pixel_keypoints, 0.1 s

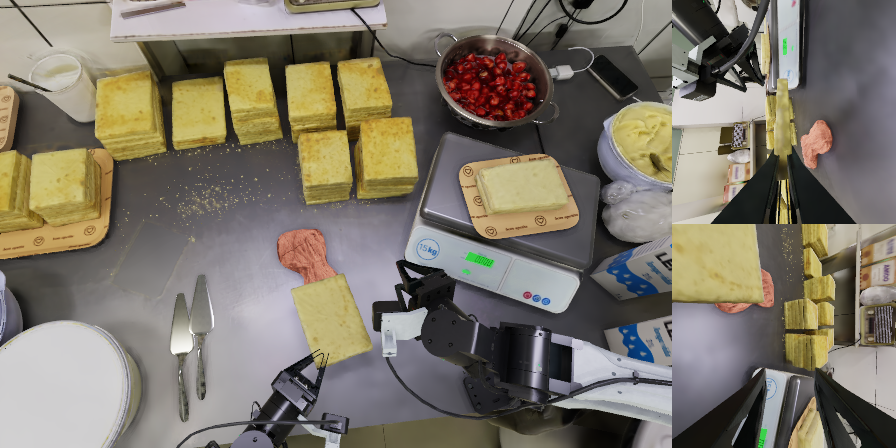R 114 94 626, -45 -47 76, -4 -84 -54, 51. L -24 225 615, 59 -64 49, -8 56 83, 8. Camera 798, 1 -36 -93

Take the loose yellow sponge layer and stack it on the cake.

R618663471554601441561560405 L428738484490665460490661466
